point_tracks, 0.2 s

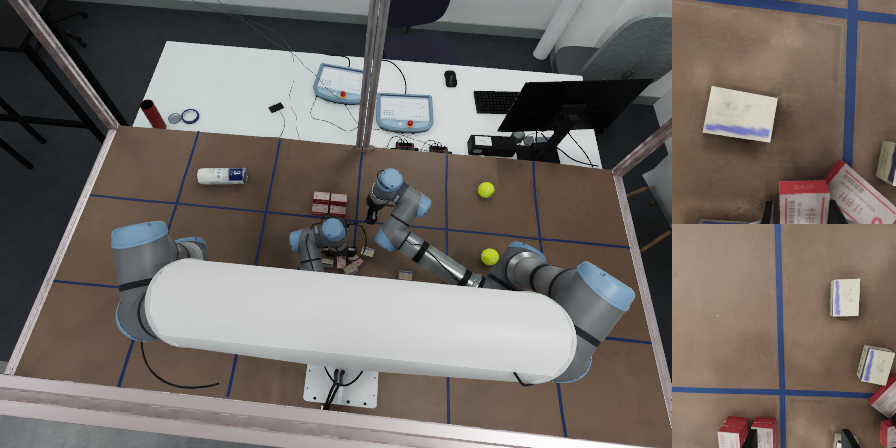R 130 -47 1577, -16 33 93, -10 93 -35, 70. L 21 135 1642, 10 39 92, 99 0 -11, 47. Camera 1573, 1 -43 -90
0: (376.5, 200.5, 1.465)
1: (369.7, 201.8, 1.592)
2: (368.0, 222.7, 1.561)
10: (338.3, 247.1, 1.532)
11: (349.1, 256.9, 1.639)
12: (333.0, 256.8, 1.646)

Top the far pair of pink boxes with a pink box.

0: (376.4, 200.4, 1.465)
1: (369.7, 201.8, 1.593)
2: (368.0, 222.7, 1.561)
10: (338.9, 247.5, 1.533)
11: (347.4, 257.3, 1.640)
12: (336.0, 257.2, 1.645)
